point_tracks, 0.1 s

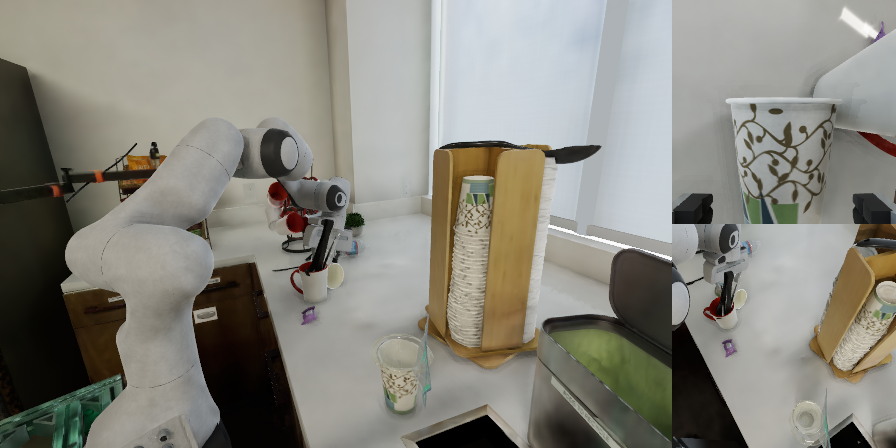R -36 123 1165, -18 98 -1, -74 -14 -65, 78. Camera 519, -6 -96 -27
0: (331.9, 225.4, 1.166)
1: (336.0, 259.9, 1.197)
2: (314.9, 257.8, 1.133)

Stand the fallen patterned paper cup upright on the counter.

0: (331.6, 229.6, 1.165)
1: (335.5, 263.9, 1.196)
2: (314.3, 262.0, 1.133)
